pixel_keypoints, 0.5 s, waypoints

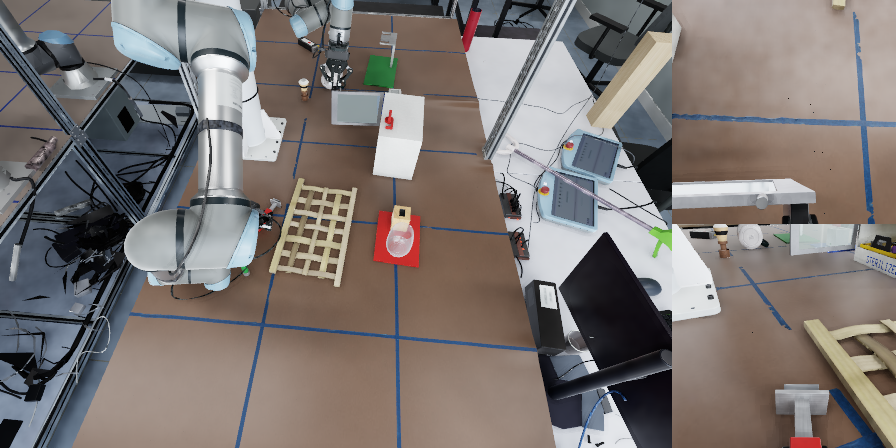R -247 -36 1236, 36 -31 88, 90 37 -24, 21. L -6 -545 1385, -10 76 65, -99 -10 -4, 14. Camera 1014, 1 -57 -82

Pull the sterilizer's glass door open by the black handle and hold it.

R412500500429484498435486502 L514235533505279536510281532
